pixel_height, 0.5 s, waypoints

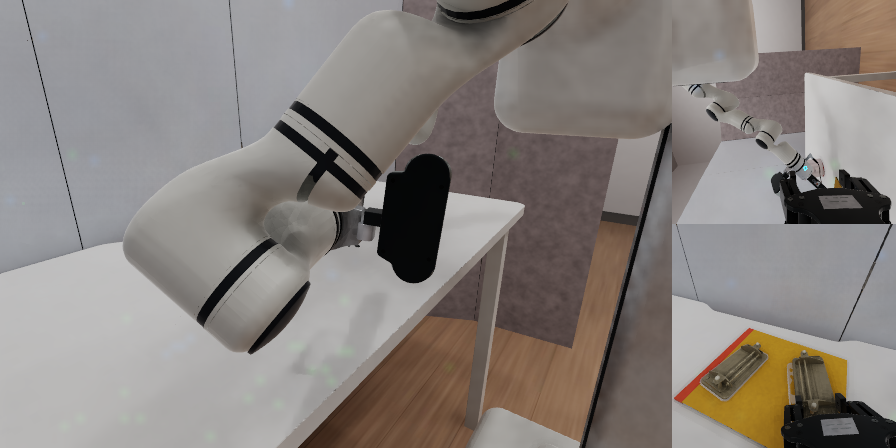R -98 256 869, -70 64 32, 30 -14 94, 45. L 34 120 500, 27 8 96, -10 99 -5, 61. Camera 287, 0 32 95, 100 0 0

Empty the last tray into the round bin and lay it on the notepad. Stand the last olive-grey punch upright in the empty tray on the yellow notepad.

R293208031499500499455 L362188167500500500501
